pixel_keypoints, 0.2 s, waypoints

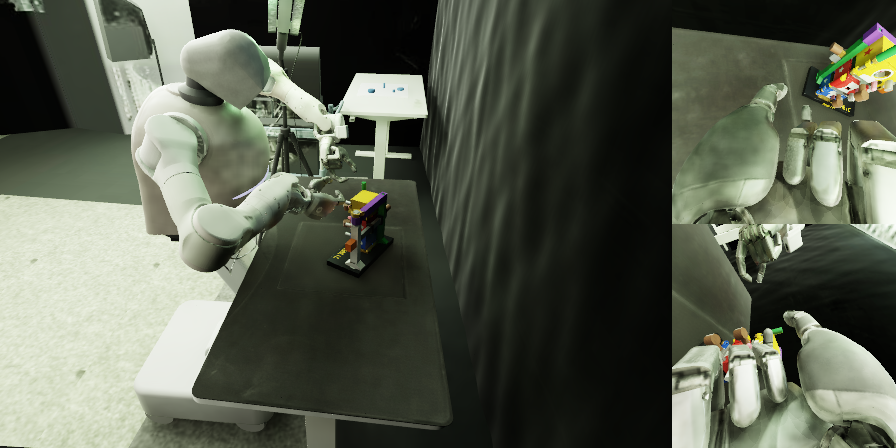R -10 -117 1275, 24 -49 84, -48 -81 -34, 29, tips -52 -76 196, -50 -112 195, -28 -79 96, -7 -84 89, 10 -90 78. L 53 -187 1493, 76 60 -23, -64 65 -42, 38, tips -46 70 196, -44 117 196, -25 77 97, -6 79 93, 13 85 83. Camera 816, 0 -85 -53

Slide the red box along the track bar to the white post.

R484495499503480496497455491t500500500i500501500r500500500 L490399500508433498520418502t500500500i500500500m500500500r500500500l500500500
